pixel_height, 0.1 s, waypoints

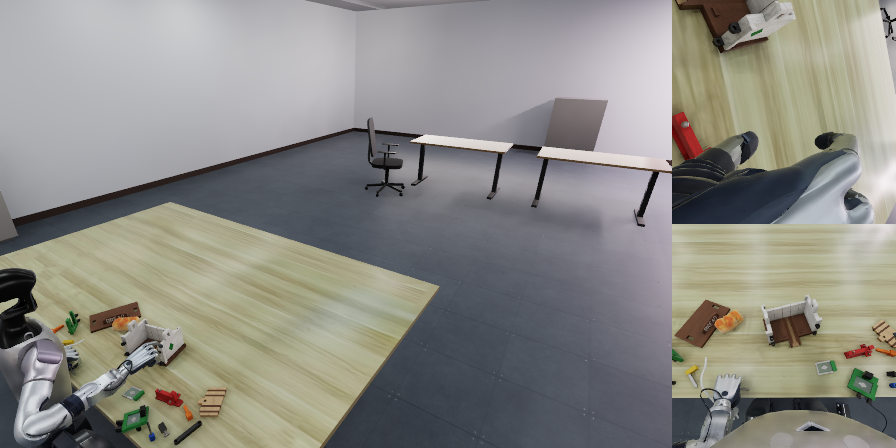R -604 894 935, 16 62 76, 54 -70 46, 41, tips -2 69 136, 0 124 134, -11 81 86, -26 81 86, -39 85 77. L -1044 1105 1077, -8 100 4, 55 1 84, 6, tips 5 86 129, 3 107 130, 12 82 88, 27 82 88, 40 85 79. Camera 1109, 0 41 91, 100 0 0

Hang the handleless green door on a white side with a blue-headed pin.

R156354216499500500504t500501500i500499500 L071370004500500500494t500499500r500500500
